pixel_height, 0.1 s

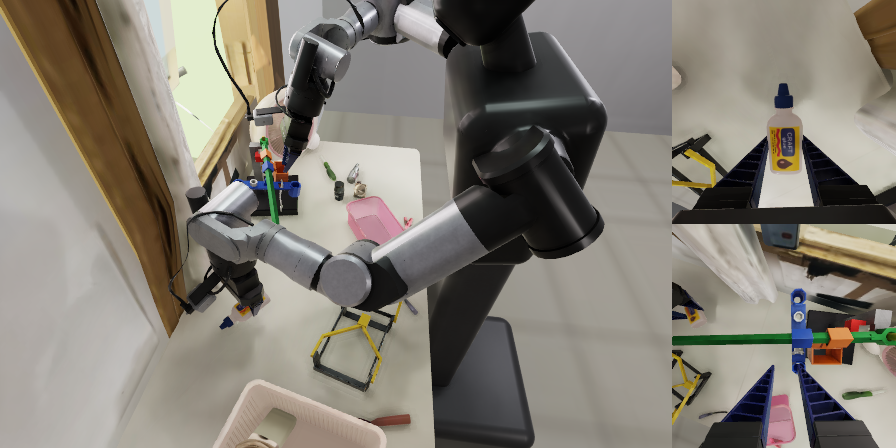R -124 594 793, -38 92 -13, -21 5 98, 35. L -190 751 474, -2 100 -6, -67 3 74, 46. Camera 828, 1 71 70, 100 -1 0

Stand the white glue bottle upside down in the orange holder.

R287170243487486505502 L255298103507490492456
